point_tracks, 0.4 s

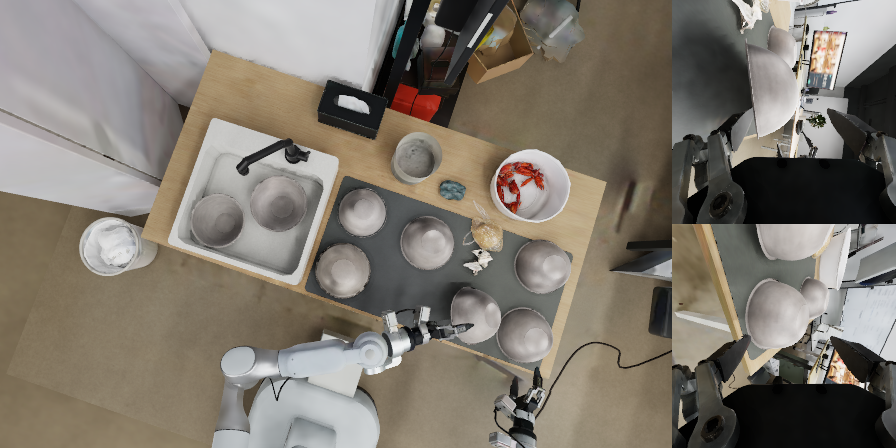R 562 435 1188, 35 -72 61, 22 -56 -79, 101. L 370 288 1169, 95 -17 28, 26 -13 -96, 93. Camera 1324, 1 -8 -100
0: (523.9, 412.2, 1.116)
1: (514.7, 377.0, 1.237)
2: (539.4, 365.7, 1.140)
10: (427.0, 333.2, 1.136)
11: (475.0, 325.2, 1.115)
12: (453.0, 321.2, 1.224)

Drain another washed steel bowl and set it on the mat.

0: (524.0, 412.2, 1.115)
1: (514.7, 377.0, 1.236)
2: (539.4, 365.7, 1.140)
10: (427.6, 331.8, 1.156)
11: (473.4, 322.4, 1.157)
12: (445.1, 320.1, 1.264)
